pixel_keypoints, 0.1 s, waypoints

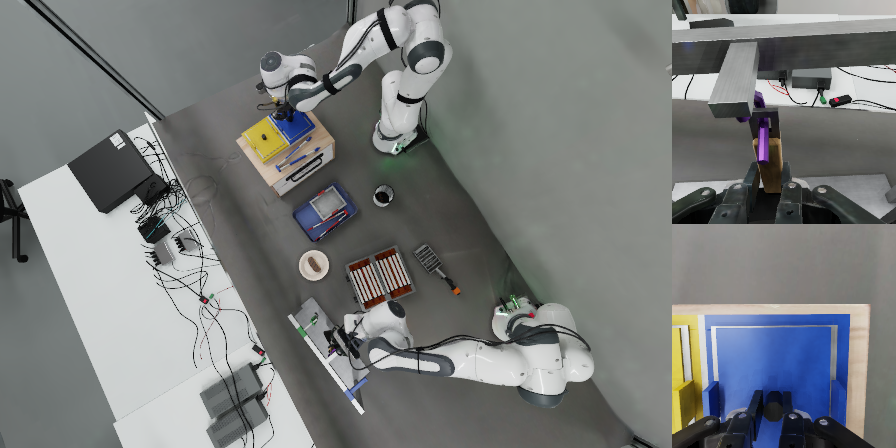R -195 -451 1304, 3 14 99, 79 -62 6, 17. L -11 481 1203, -60 59 54, -62 -77 15, 18. Camera 1479, 0 -17 -99

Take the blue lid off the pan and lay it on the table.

R449320504453345504457340503 L520664508499679507502685509
